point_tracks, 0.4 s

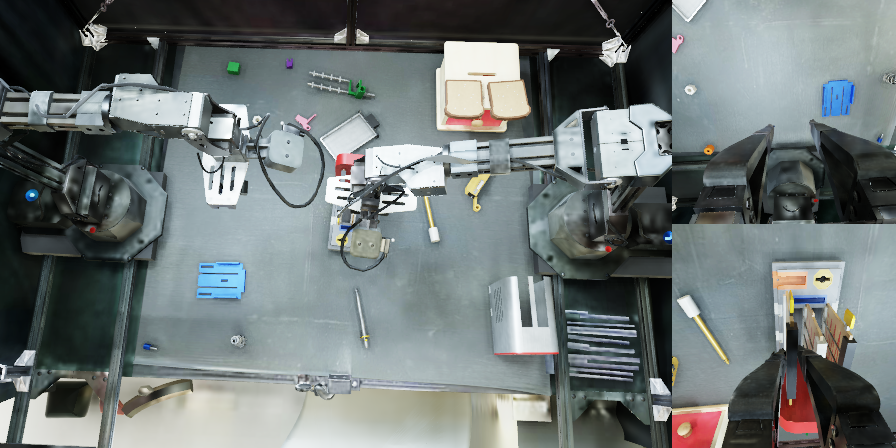R 62 -30 949, 1 26 96, -99 -11 4, 9. L -155 -73 825, 9 26 96, -5 96 -26, 31. Camera 1035, -1 -26 -97
0: (373.1, 186.2, 0.833)
1: (377.1, 208.7, 0.948)
2: (361.7, 207.0, 0.949)
10: (216.8, 149.0, 0.710)
11: (238.6, 193.9, 0.819)
12: (241.6, 164.2, 0.832)

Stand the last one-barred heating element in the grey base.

0: (372.9, 188.0, 0.838)
1: (374.4, 209.8, 0.953)
2: (363.7, 208.7, 0.954)
10: (216.7, 149.0, 0.710)
11: (238.5, 194.1, 0.819)
12: (241.7, 163.8, 0.832)
